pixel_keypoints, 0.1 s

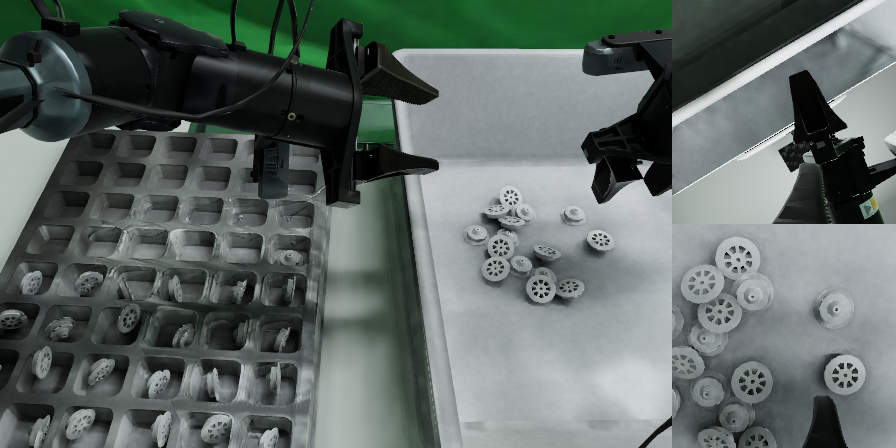R 282 -39 579, -4 51 86, 98 -14 13, 49. L 68 -77 496, 88 11 46, 2 -98 19, 54. Camera 509, 1 -66 -75

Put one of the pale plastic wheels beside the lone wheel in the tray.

R853316510760453506821439505 L458317501592301495593422496
